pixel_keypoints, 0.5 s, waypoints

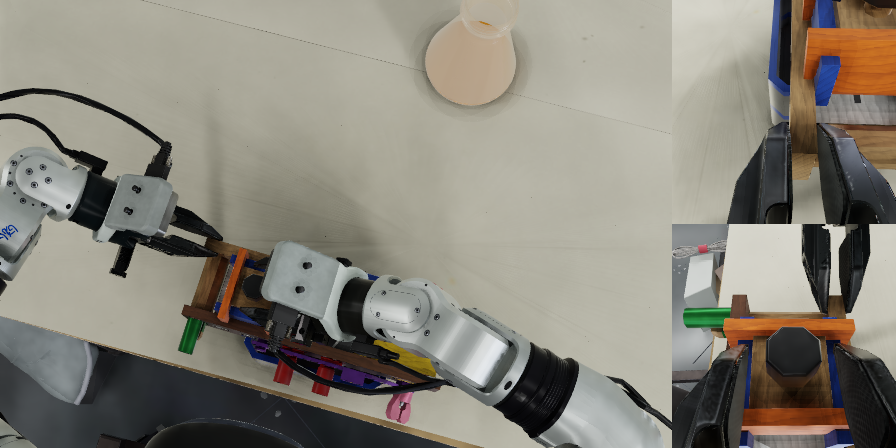R -71 59 784, -83 -11 55, 29 -92 25, 39. L -123 19 831, 83 37 42, -29 93 -25, 12. Camera 918, 0 -25 -97

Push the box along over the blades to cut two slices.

R532629502418611508425580495 L259460502371546504378518501
